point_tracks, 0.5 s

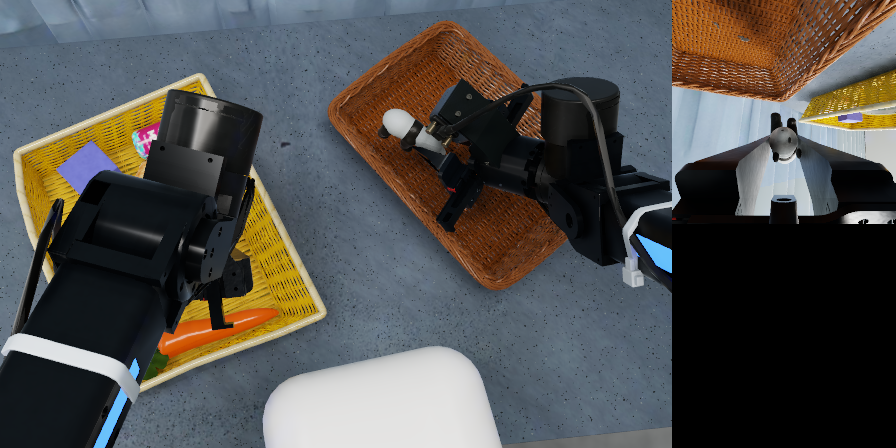R 103 -90 738, -68 -28 68, -55 81 -20, 26. L -108 -5 612, -6 -6 100, 12 99 7, 49. Camera 821, 0 -33 -95
0: (524.4, 167.3, 0.656)
1: (440.4, 125.9, 0.742)
2: (418.7, 159.1, 0.733)
10: (199.5, 226.6, 0.493)
11: (222.9, 255.9, 0.615)
12: (212.5, 180.6, 0.610)

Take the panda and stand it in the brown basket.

0: (545.8, 147.8, 0.669)
1: (481.4, 101.0, 0.761)
2: (467.1, 110.1, 0.758)
10: (199.5, 226.6, 0.493)
11: (222.8, 256.5, 0.615)
12: (212.3, 180.0, 0.610)
